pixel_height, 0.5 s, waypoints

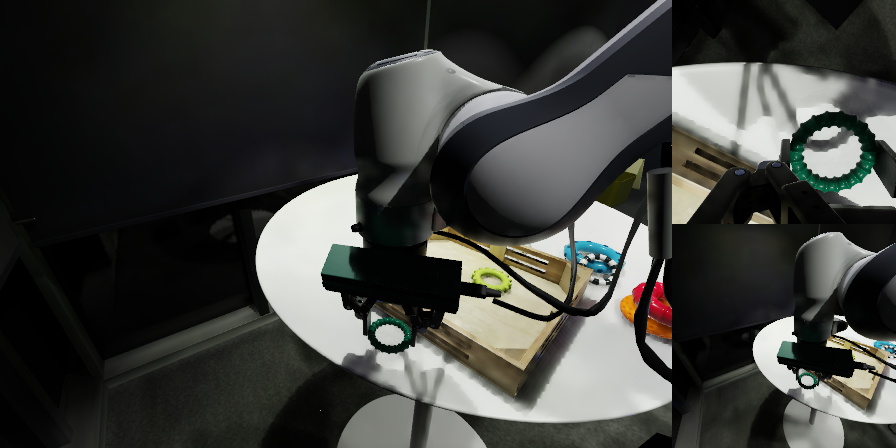R 61 355 329, 0 100 0, -94 0 34, 62. Camera 396, -2 48 88, 100 4 0

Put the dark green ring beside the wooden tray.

R380344012500501500460
